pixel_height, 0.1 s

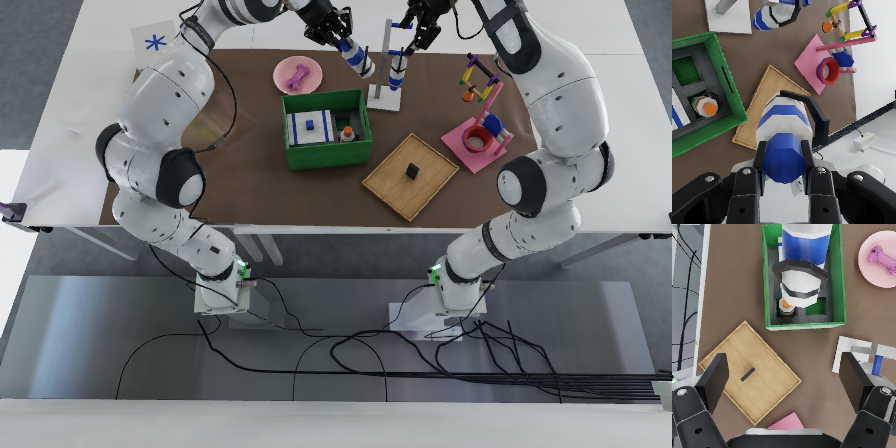R 178 688 755, -44 90 -4, -7 1 100, 86. L 29 711 766, 57 82 2, 81 -56 -18, 29. Camera 1193, 1 93 36, 100 -1 0

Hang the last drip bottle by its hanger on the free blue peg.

R395038509501500500501 L348044492492490493471
